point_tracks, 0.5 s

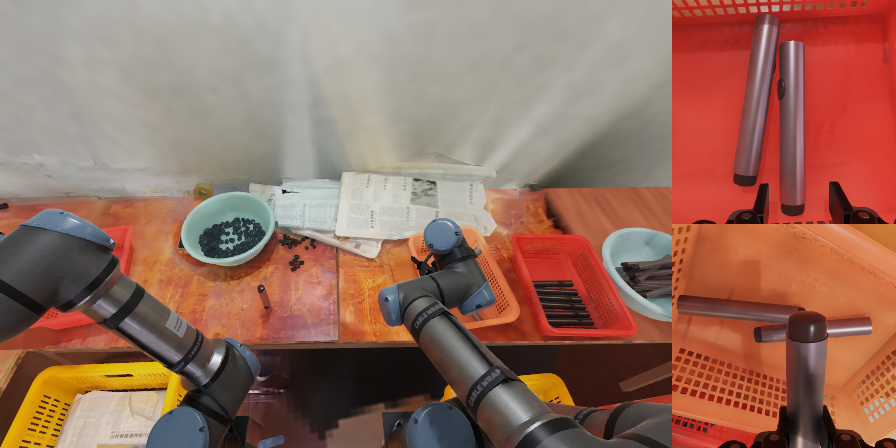R 354 114 944, 45 30 84, -57 -63 53, 23. L -818 202 1011, 18 60 78, 18 76 -63, 44. Camera 964, 0 -64 -77
0: (455.5, 255.4, 0.842)
1: (467.7, 270.0, 0.932)
2: (456.0, 259.5, 0.955)
10: (29.2, 271.6, 0.917)
11: (61.0, 300.8, 0.991)
12: (68.0, 282.0, 1.031)

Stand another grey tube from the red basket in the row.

0: (436.4, 246.5, 0.864)
1: (445.3, 264.2, 0.956)
2: (439.2, 260.7, 0.968)
10: (29.7, 271.5, 0.918)
11: (61.4, 300.6, 0.991)
12: (68.4, 282.0, 1.031)
